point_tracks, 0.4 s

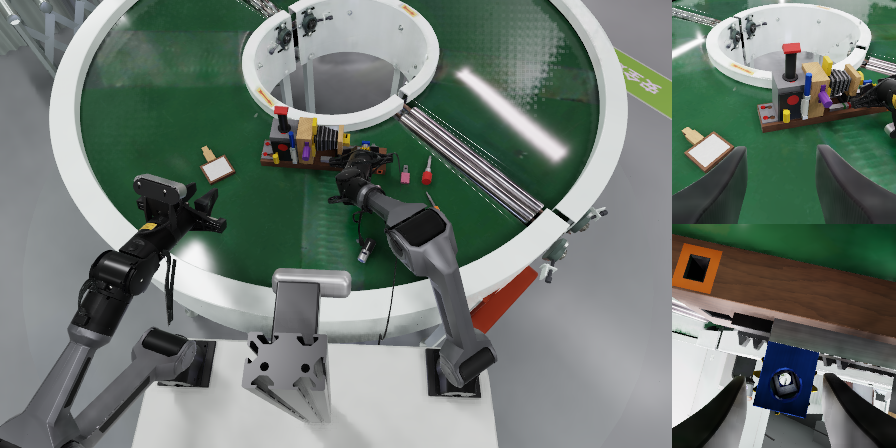R 77 -198 1083, 20 -53 83, -97 3 26, 44. L -251 -59 755, 29 -60 75, 95 27 -15, 40. Camera 921, 1 -47 -88
0: (357.7, 169.0, 0.984)
1: (376.5, 149.4, 1.075)
2: (353.0, 151.4, 1.091)
10: (163.3, 231.8, 0.665)
11: (216.7, 196.6, 0.750)
12: (187.7, 188.4, 0.759)

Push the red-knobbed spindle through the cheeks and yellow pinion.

0: (357.2, 171.9, 0.971)
1: (376.5, 151.8, 1.061)
2: (352.2, 153.7, 1.078)
10: (163.4, 231.9, 0.665)
11: (217.0, 196.8, 0.750)
12: (187.5, 188.4, 0.759)
